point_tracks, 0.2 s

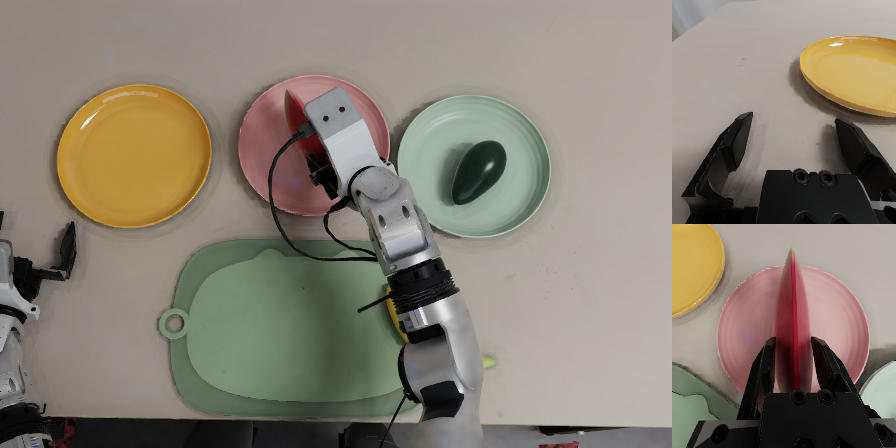R -15 -91 936, -41 -42 81, 85 -51 16, 34. L -378 0 958, 9 -85 52, 99 15 8, 82. Camera 932, 0 -29 -96
0: (366.9, 187.2, 0.839)
1: (305.4, 160.9, 0.932)
2: (342.7, 139.4, 0.941)
10: (5.5, 310.3, 0.895)
11: (76.7, 229.8, 0.962)
12: (-5.9, 217.7, 0.954)

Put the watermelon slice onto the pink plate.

0: (367.7, 188.9, 0.848)
1: (318.3, 156.2, 0.944)
2: (332.0, 148.4, 0.948)
